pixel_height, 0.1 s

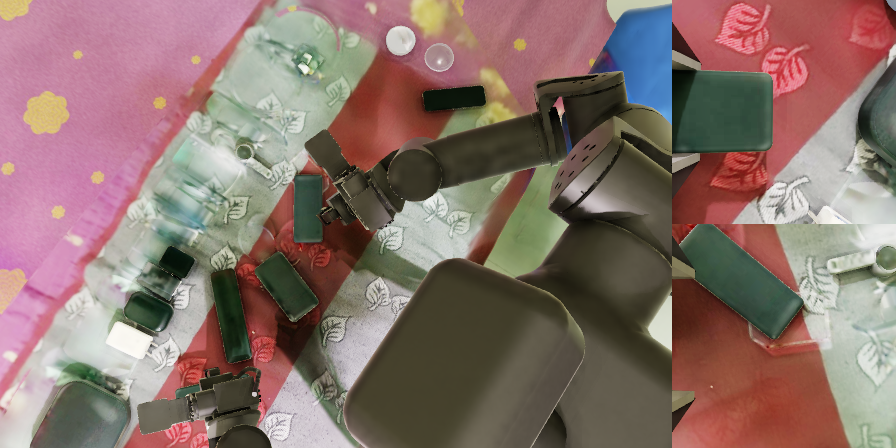R 16 1155 259, -16 97 20, 79 0 61, 81. L -217 1173 -100, -25 97 -6, -21 0 98, 60. Camera 1224, 0 98 18, 100 0 0

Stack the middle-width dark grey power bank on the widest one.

R345200068500500500501 L213399058501500501486
